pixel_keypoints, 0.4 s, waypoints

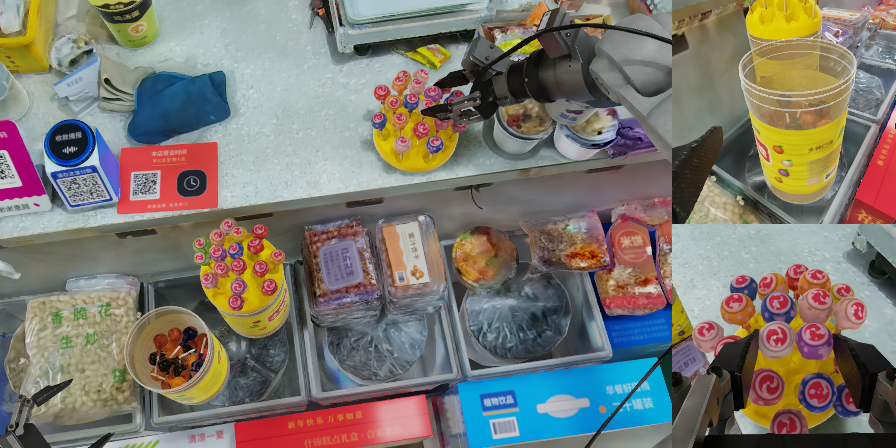R 144 -185 936, -65 1 76, 39 -85 34, 51. L -362 271 948, 68 -47 56, 69 67 -27, 100. Camera 925, 0 -37 -93

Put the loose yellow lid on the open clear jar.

R633311439558350449564323435 L184849500284815500237726500
